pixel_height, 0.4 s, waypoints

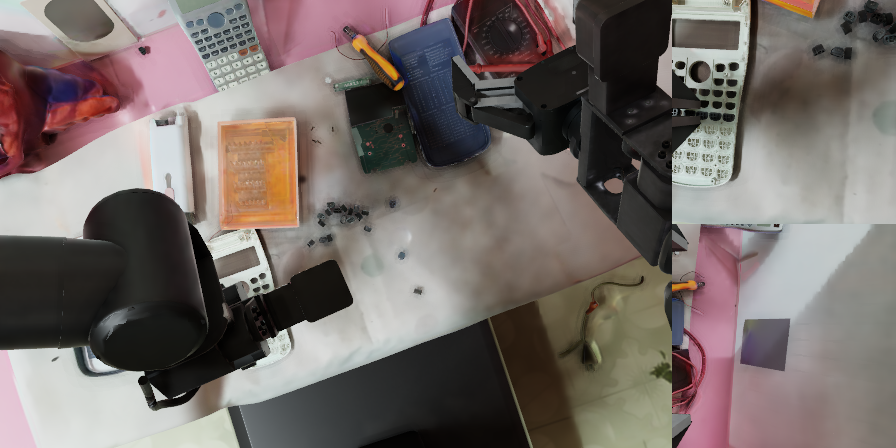R 145 541 199, -35 56 75, 90 -3 44, 107. L -111 736 -68, 0 100 1, 40 0 -92, 6. Camera 765, -1 100 6, 100 1 0

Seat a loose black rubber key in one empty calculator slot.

L243321023500509500494
